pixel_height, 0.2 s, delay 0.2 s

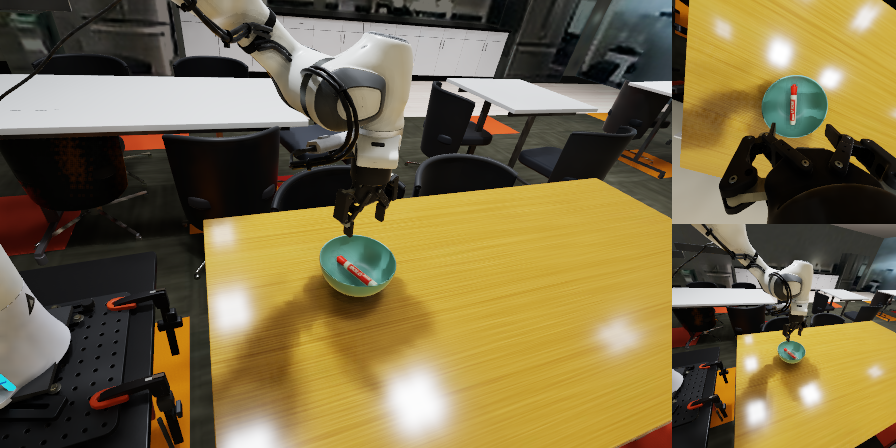R 96 409 557, 4 100 -2, 76 -2 65, 87. Camera 562, 6 59 81, 100 -10 0

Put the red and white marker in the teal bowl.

R362228149502498505501
